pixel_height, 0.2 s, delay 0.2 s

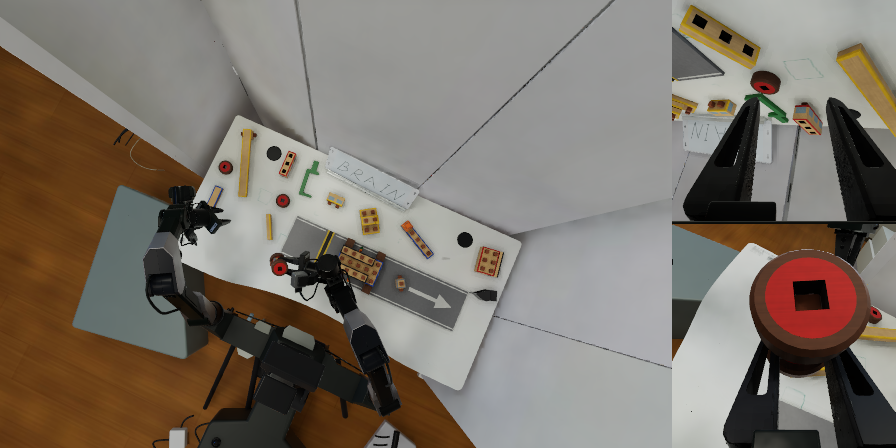R -170 1217 1, -95 22 22, 14 -34 93, 31. L -383 1294 164, 46 87 16, -63 19 75, 47. Camera 1430, 0 99 11, 100 0 0

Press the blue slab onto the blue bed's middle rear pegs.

R279266211476487515469 L211211106496471518499
